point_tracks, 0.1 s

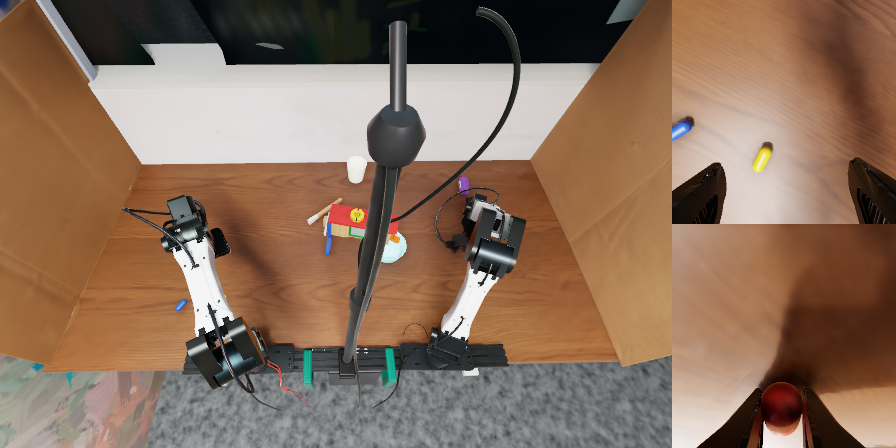R 498 113 1101, 46 64 61, 40 -77 51, 17. L -340 73 879, -20 20 96, 88 -39 26, 56. Camera 995, 1 -55 -84
0: (476.8, 235.5, 1.027)
1: (482.8, 262.2, 1.091)
2: (484.7, 253.2, 1.110)
10: (201.0, 244.9, 0.764)
11: (223.6, 245.4, 0.889)
12: (195.9, 257.0, 0.870)

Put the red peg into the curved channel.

0: (476.8, 235.0, 1.024)
1: (482.7, 259.9, 1.093)
2: (483.9, 254.3, 1.105)
10: (201.0, 245.0, 0.764)
11: (223.8, 245.4, 0.889)
12: (195.7, 257.2, 0.869)
